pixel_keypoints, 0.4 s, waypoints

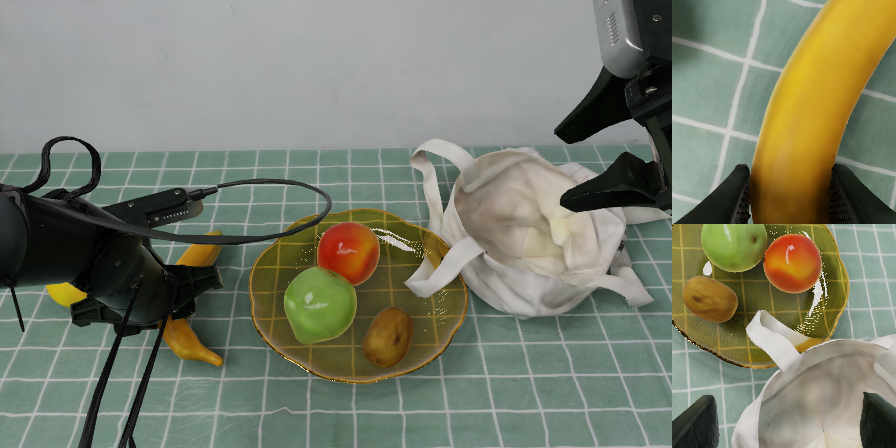R 192 -49 454, -53 35 77, 11 -87 48, 59. L -183 95 618, 2 37 93, 96 -26 9, 30. Camera 546, -2 -70 -72

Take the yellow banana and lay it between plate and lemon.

R878287500741476498732348502 L297598523353630519315647519
